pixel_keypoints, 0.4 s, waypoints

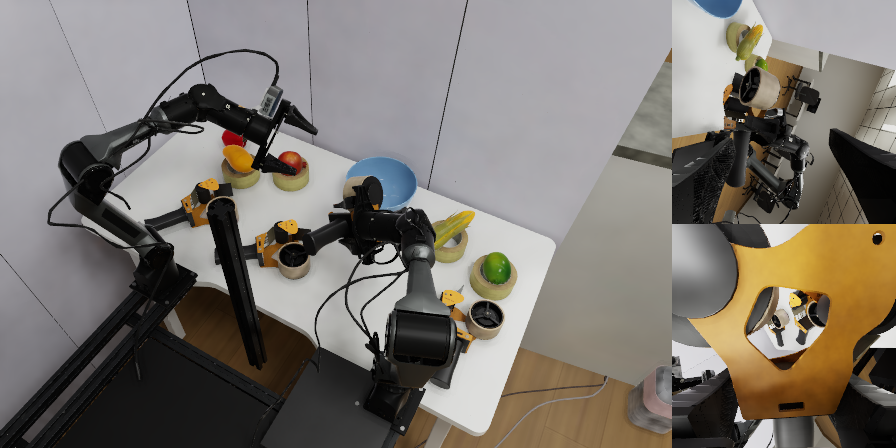R 16 -2 1136, -60 -6 80, 13 98 17, 74. L -73 -154 1099, 89 41 19, 45 -74 -50, 100. Camera 1144, 1 -63 -77

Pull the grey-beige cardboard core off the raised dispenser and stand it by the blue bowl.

R548484462507441454505483456 L433346510497343506475420488
